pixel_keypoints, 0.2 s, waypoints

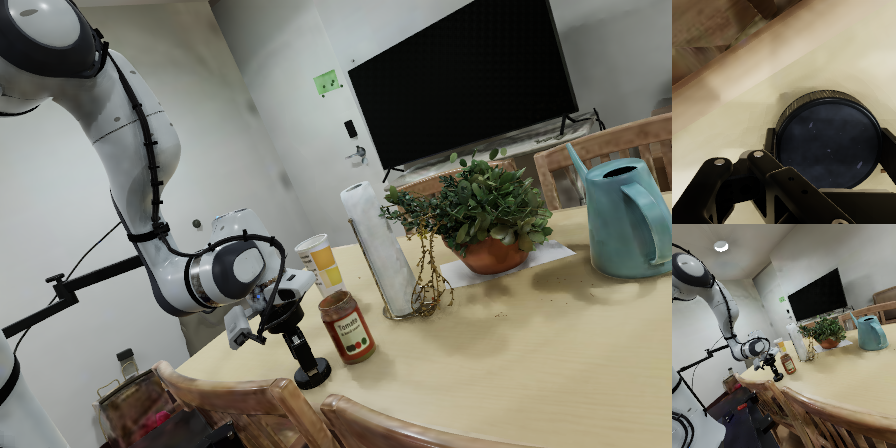R -46 288 828, 40 89 22, -30 -10 95, 72. Camera 423, -40 -89 -21

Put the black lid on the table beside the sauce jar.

R450644501483741491470706508
